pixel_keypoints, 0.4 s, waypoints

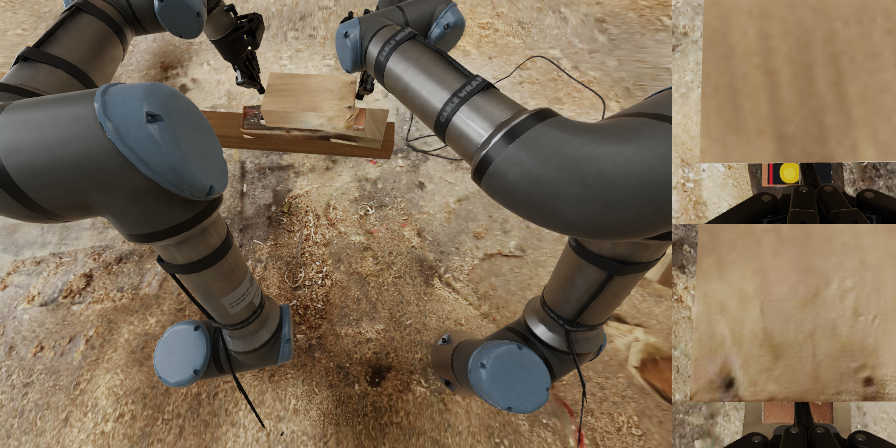R 68 -365 727, -23 34 91, 10 -93 36, 0. L -217 -389 742, 28 37 88, -9 93 -36, 0. Camera 769, -2 -37 -93

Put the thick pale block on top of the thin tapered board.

R547237464530302472530297467 L390226469418294473419287473
